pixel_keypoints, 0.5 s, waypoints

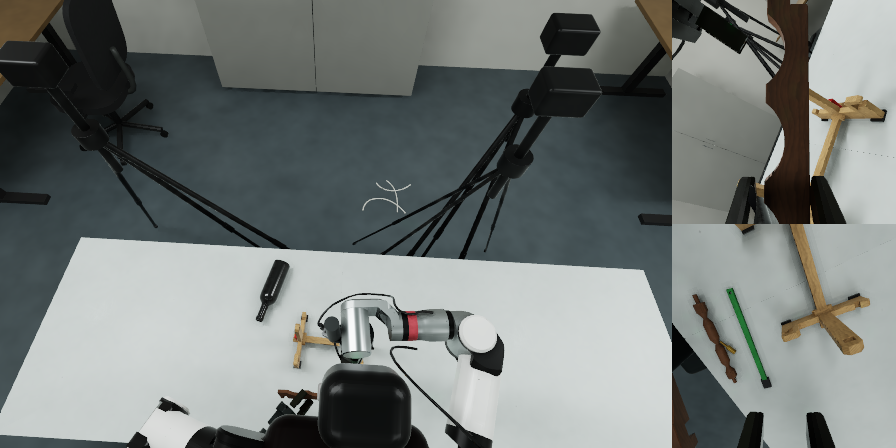R 61 380 1043, -9 47 88, 48 -76 45, 28. L -88 515 1063, 76 -54 36, 34 81 48, 31. Camera 1395, 1 -50 -87

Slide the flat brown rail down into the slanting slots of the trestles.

R527685499516708497526682501 L456720543493695520493692528
